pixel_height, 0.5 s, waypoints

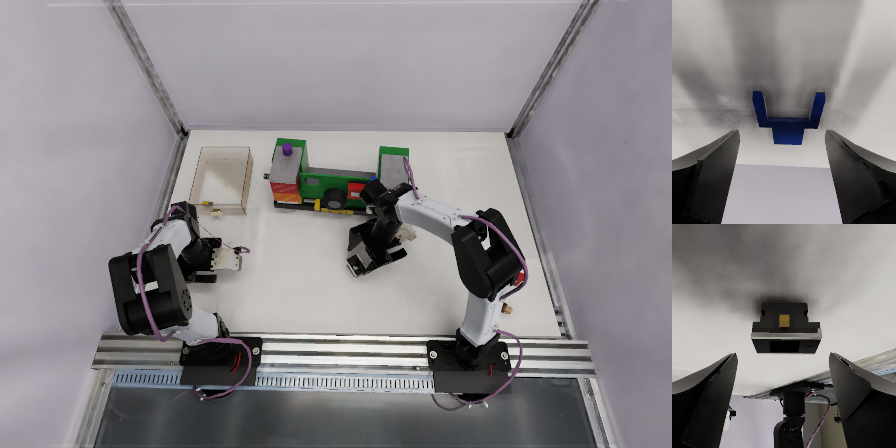R 62 900 408, -22 97 -12, 50 1 -87, 78. L -403 935 394, -9 100 2, 3 3 -100, 72. Camera 956, 0 87 50, 100 1 0

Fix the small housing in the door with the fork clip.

R361259057500501500501 L193272012498500500499
